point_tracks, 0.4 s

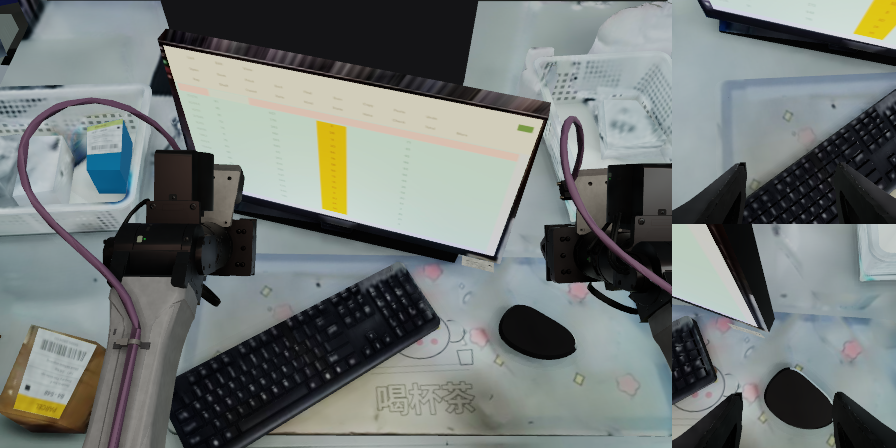R 300 29 744, -2 -6 100, 100 -6 1, 45. L -140 25 747, 8 -1 100, 100 4 -8, 46. Camera 883, 0 -59 -81
0: (611.6, 256.9, 0.624)
1: (540.8, 247.5, 0.744)
2: (590.4, 244.5, 0.744)
10: (199.7, 248.1, 0.628)
11: (253.6, 244.4, 0.745)
12: (204.3, 242.2, 0.750)

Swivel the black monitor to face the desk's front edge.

0: (575.1, 269.4, 0.655)
1: (526.2, 231.0, 0.768)
2: (554.3, 230.2, 0.767)
10: (249.1, 247.2, 0.660)
11: (289.5, 221.1, 0.771)
12: (262.2, 218.5, 0.776)
